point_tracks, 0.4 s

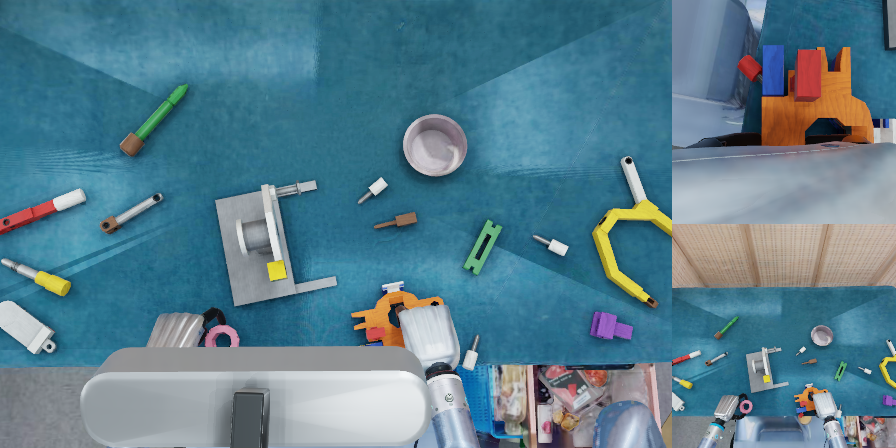R 115 188 1097, -39 23 89, -19 -97 17, 35, tips -17 92 118, -34 116 143, -35 76 91, -47 74 74, -61 70 60. L -196 197 1103, 67 17 72, 6 -98 17, 54, tips 12 88 129, 30 128 149, 31 83 91, 43 84 73, 56 79 58. Camera 1152, 0 -16 -99
0: (444.2, 331.1, 0.990)
1: (408.8, 353.6, 1.093)
2: (402.0, 320.9, 1.102)
3: (-0.017, 0.092, 0.118)
4: (-0.034, 0.116, 0.143)
5: (-0.035, 0.076, 0.091)
6: (-0.047, 0.074, 0.074)
7: (-0.061, 0.070, 0.060)
10: (156.5, 338.6, 1.016)
11: (221.1, 319.2, 1.109)
12: (216.8, 364.3, 1.097)
13: (0.012, 0.088, 0.129)
14: (0.030, 0.128, 0.149)
15: (0.031, 0.083, 0.091)
16: (0.043, 0.084, 0.073)
17: (0.056, 0.079, 0.058)

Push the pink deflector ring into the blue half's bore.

0: (451.5, 324.1, 0.972)
1: (407.7, 340.1, 1.071)
2: (405.1, 327.9, 1.075)
3: (-0.017, 0.092, 0.119)
10: (152.8, 338.1, 1.003)
11: (217.0, 332.6, 1.092)
12: (215.4, 349.4, 1.088)
